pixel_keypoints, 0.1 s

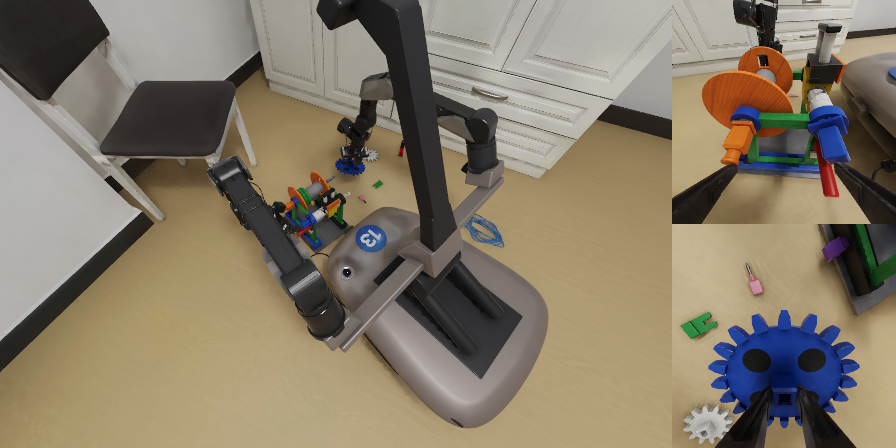R 68 -280 1293, -17 41 90, -98 6 -21, 22. L -169 -16 1039, 50 -4 87, 70 60 -38, 95. Camera 1061, 0 -53 -85

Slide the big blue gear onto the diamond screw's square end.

R523377480518407476514406480 L432494501467508499445477503
